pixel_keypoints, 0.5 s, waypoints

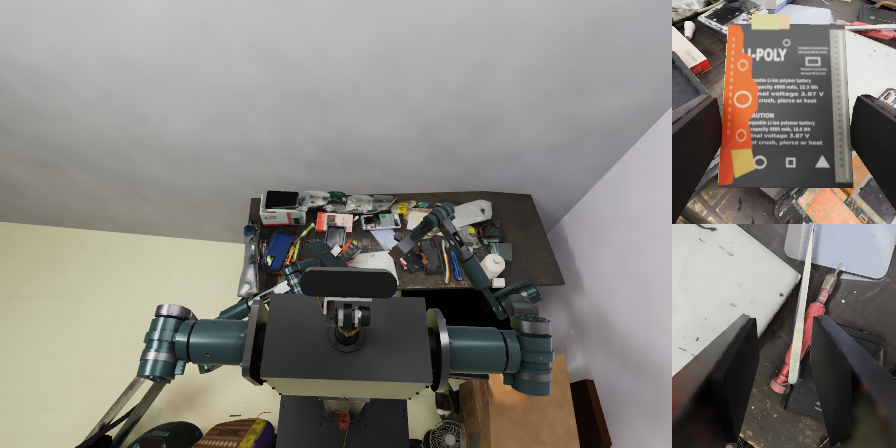R 237 102 1342, -17 39 90, 73 -57 38, 24. L 32 114 1331, 62 -12 77, 65 63 -43, 62. Camera 1274, -1 -53 -85

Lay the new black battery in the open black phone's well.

R576535509563553513570545507 L493550511517584478519558483
